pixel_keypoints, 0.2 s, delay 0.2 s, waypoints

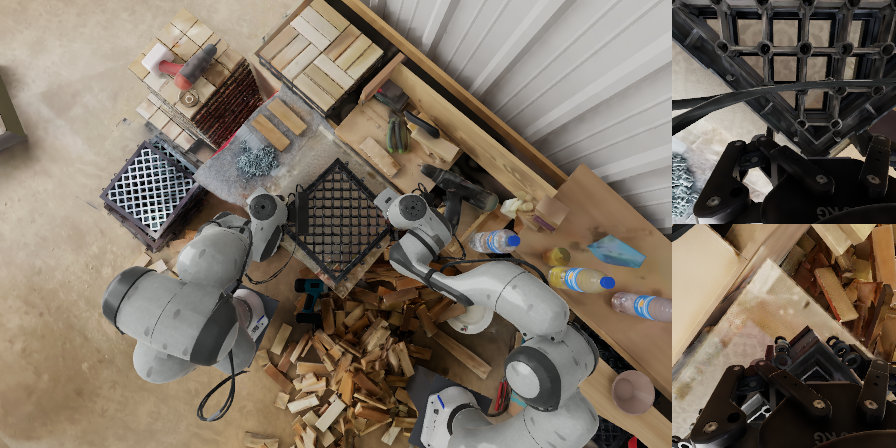R 186 -7 1275, -1 10 99, 0 99 -10, 82. L -181 -11 1269, 0 9 100, 0 100 -9, 82. Camera 1282, 0 -9 -100

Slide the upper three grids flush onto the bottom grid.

R561491499555477499555516500 L442490500448516501448476500
